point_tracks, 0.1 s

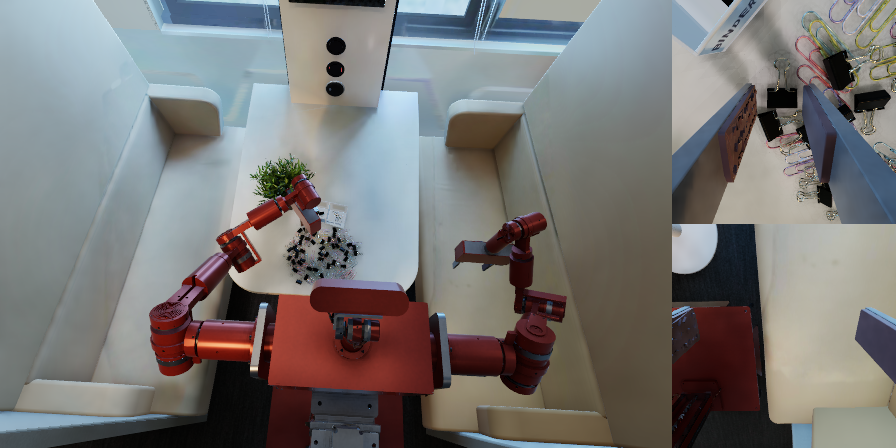R 456 144 1186, -2 41 91, 100 8 -2, 94. L -115 11 1312, -2 45 89, 55 75 -37, 27. Camera 1201, 2 -45 -89
0: (483.7, 254.3, 1.077)
1: (452.8, 264.8, 1.187)
2: (486.3, 267.4, 1.185)
10: (303.7, 211.4, 1.205)
11: (308.9, 231.5, 1.304)
12: (302.5, 222.1, 1.321)

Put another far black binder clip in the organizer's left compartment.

0: (483.7, 254.4, 1.077)
1: (452.8, 264.9, 1.187)
2: (486.3, 267.5, 1.185)
10: (304.7, 212.0, 1.209)
11: (309.7, 232.2, 1.307)
12: (303.5, 222.5, 1.325)
